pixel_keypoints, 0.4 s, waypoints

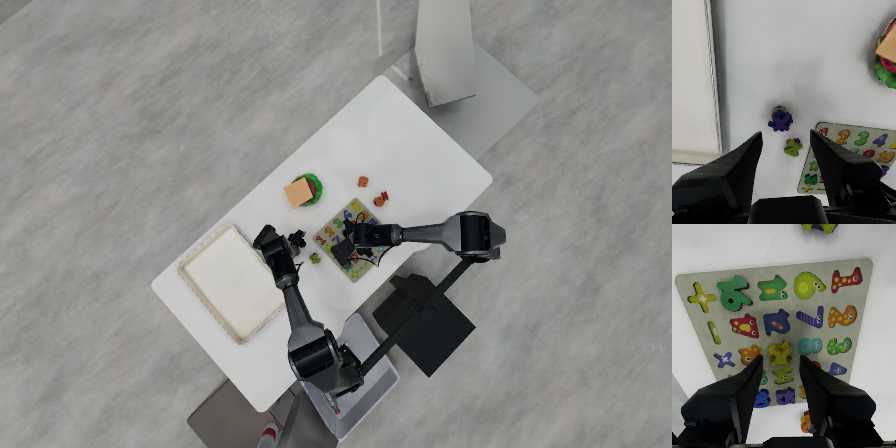R 69 57 902, -1 12 99, -58 -81 9, 43. L -146 89 858, 1 11 99, 57 -81 9, 59. Camera 943, 0 -12 -99

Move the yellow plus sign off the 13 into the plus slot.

R522521517524533515515515515 L449539500465523500449556500
